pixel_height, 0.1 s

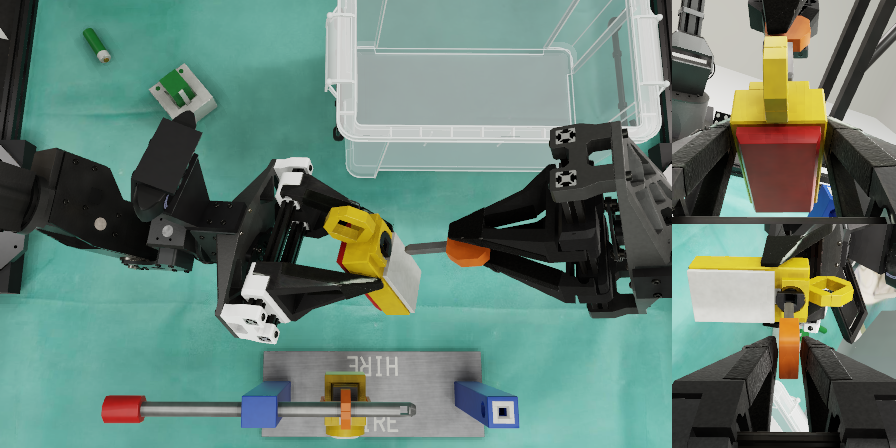R 96 384 61, -87 49 0, -45 -79 42, 9. L 21 434 59, 95 -29 -11, -22 -37 -90, 44. Camera 687, -1 98 19, 100 1 0

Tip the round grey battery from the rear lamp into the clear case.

R477238302500501500491 L366253253500500500488
